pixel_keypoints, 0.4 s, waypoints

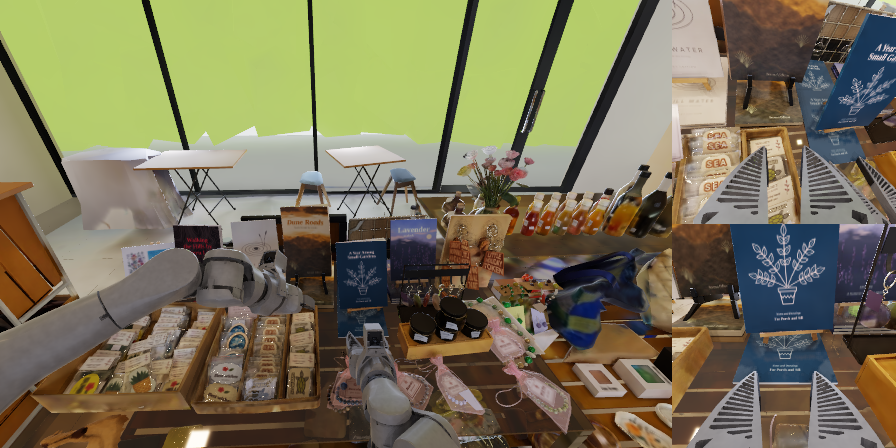R 79 318 766, -2 0 100, 100 -1 2, 70. L -90 222 730, 28 41 87, 96 -14 -24, 45. Base. Camera 675, 0 -87 -50

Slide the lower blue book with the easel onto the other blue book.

R533688525510660521545659521 L447611500479621499455624501
